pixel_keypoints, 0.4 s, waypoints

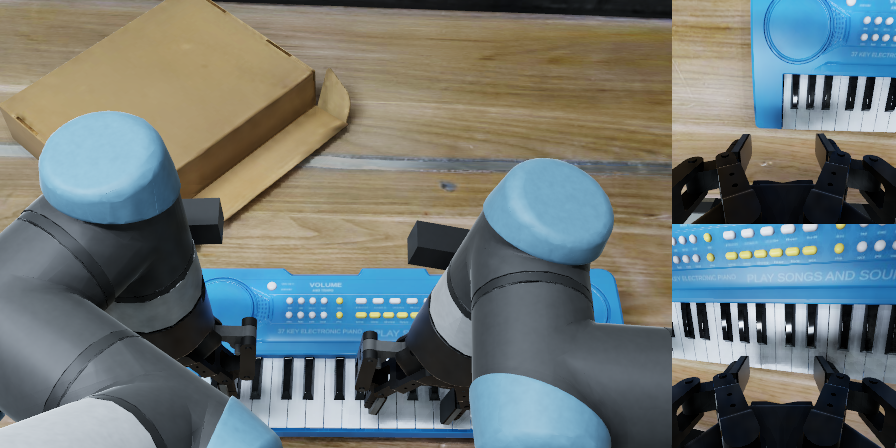R 67 156 803, -24 57 78, 97 17 18, 57. L -126 137 774, 3 60 80, 100 -4 -1, 57. Camera 794, 0 -60 -80

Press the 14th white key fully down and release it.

R623680510531767508619784509 L325632500399740500302745500
